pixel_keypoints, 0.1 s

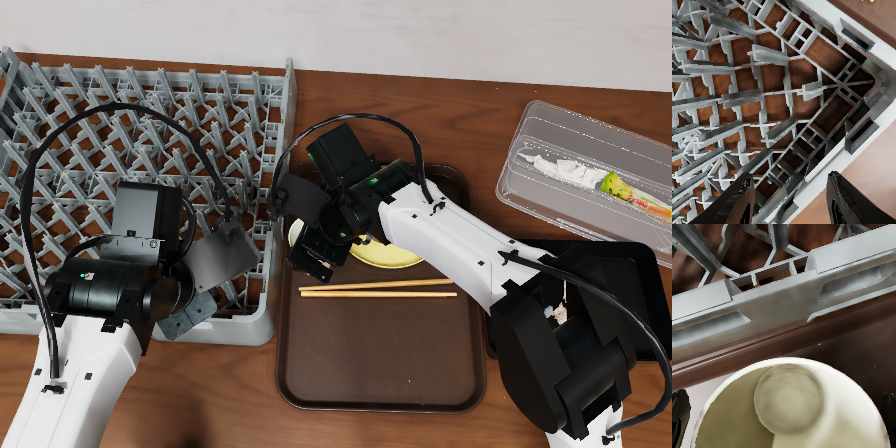R -40 23 849, -46 26 85, 37 -82 45, 90. L -175 72 714, 3 6 100, 54 84 -6, 34. Camera 846, 1 -46 -89

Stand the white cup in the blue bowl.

R512491500460564505486482497 L327595500371617500346558500
